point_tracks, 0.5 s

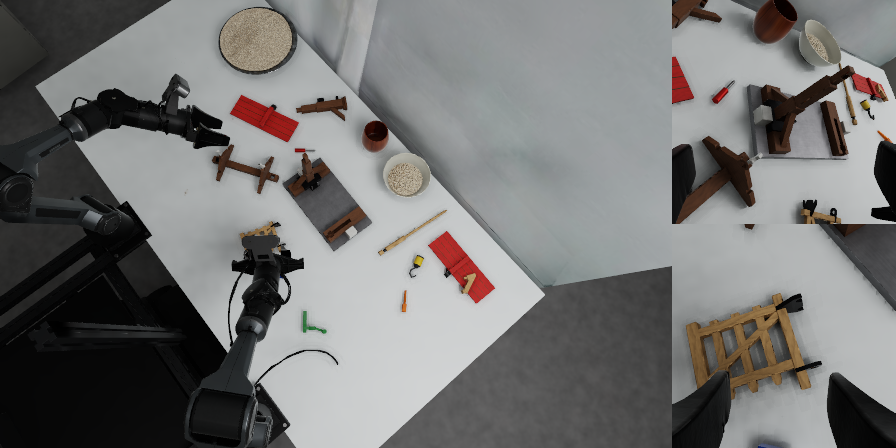R -162 66 1061, -8 -38 92, 100 -2 8, 54. L -274 -217 1009, 86 13 48, 36 52 -78, 100. Camera 1132, 0 -26 -97
0: (267.0, 274.6, 0.950)
1: (254.9, 251.4, 1.058)
2: (285.1, 250.5, 1.064)
10: (164.3, 118.2, 0.950)
11: (222.5, 140.6, 0.962)
12: (215.1, 122.4, 1.055)

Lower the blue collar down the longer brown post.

0: (256.6, 314.8, 0.965)
1: (255.8, 279.9, 1.071)
2: (284.9, 283.5, 1.065)
10: (164.2, 118.3, 0.950)
11: (222.5, 140.7, 0.962)
12: (215.0, 122.5, 1.055)
